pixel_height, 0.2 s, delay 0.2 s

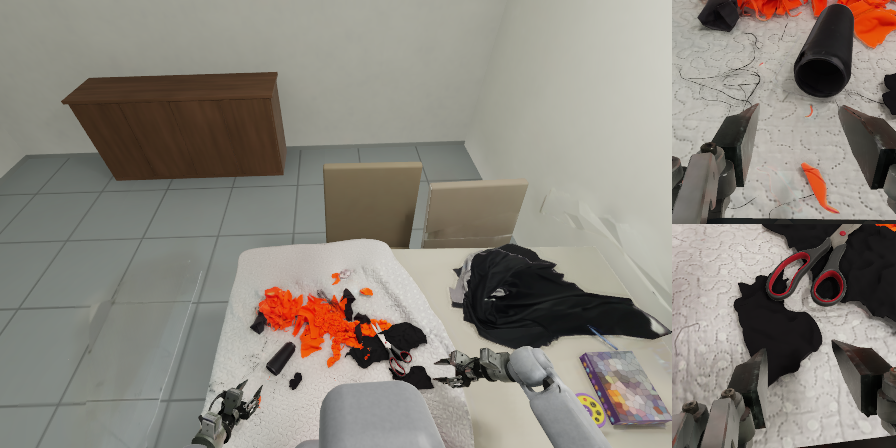R 301 1105 396, -62 75 23, 24 -10 97, 47. L -291 1130 367, 26 52 82, 95 1 -31, 53. Camera 1202, -1 72 69, 100 2 0

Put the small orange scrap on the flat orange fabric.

R425380077493483491491 L254393053494502501490
